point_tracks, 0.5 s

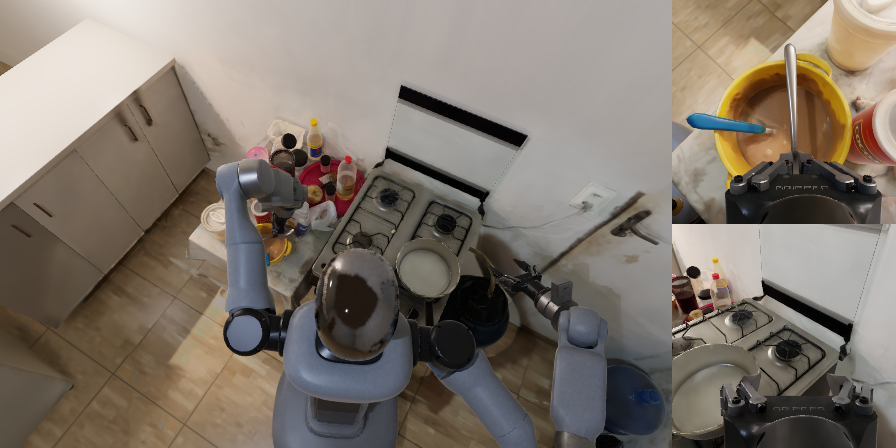R 504 120 1172, -26 -43 87, 95 -25 16, 78. L -245 47 1521, -32 51 80, -23 -86 45, 8. Camera 1475, 2 -47 -88
0: (530.5, 286.3, 1.068)
1: (488.5, 268.1, 1.164)
2: (517.4, 259.3, 1.180)
10: (279.8, 220.3, 1.425)
11: (272.9, 233.0, 1.527)
12: (274.1, 239.2, 1.515)

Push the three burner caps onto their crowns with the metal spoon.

0: (530.5, 286.3, 1.068)
1: (488.4, 268.2, 1.164)
2: (517.5, 259.3, 1.180)
10: (280.2, 220.1, 1.425)
11: (272.7, 230.4, 1.532)
12: (274.8, 241.7, 1.509)
